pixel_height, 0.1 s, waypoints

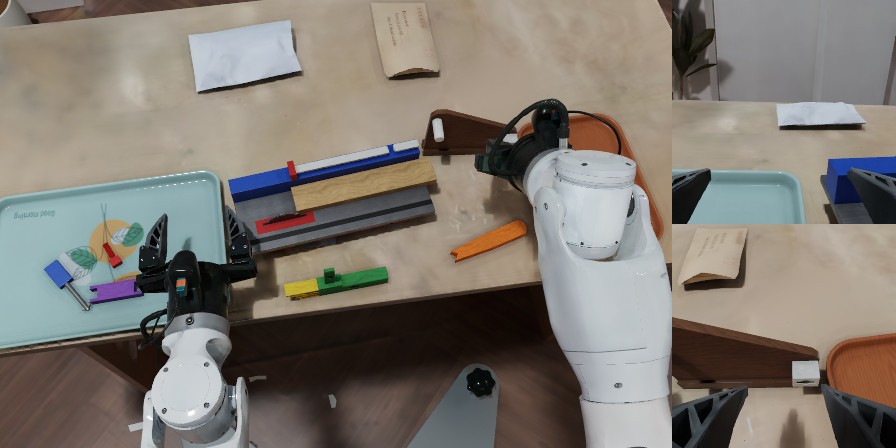R 249 731 471, -5 67 74, 100 4 3, 43. L -187 734 361, -12 14 98, 99 -4 12, 79. Camera 824, 0 90 43, 100 0 0

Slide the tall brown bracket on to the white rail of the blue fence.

R520146089486500495499
